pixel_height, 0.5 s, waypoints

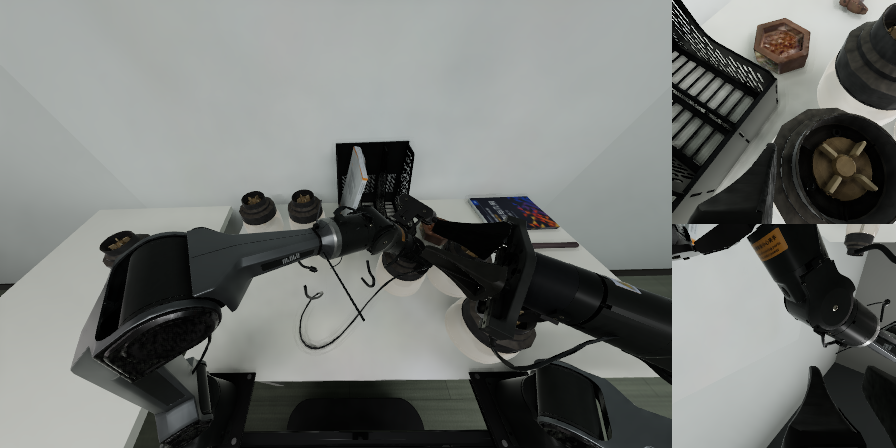R 120 191 144, -84 0 55, -54 14 -83, 35. L 175 393 286, 57 74 37, 55 -2 -83, 99. Camera 539, -2 73 68, 100 3 0

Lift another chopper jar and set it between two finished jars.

R437243349490500507501 L389236199497487501501
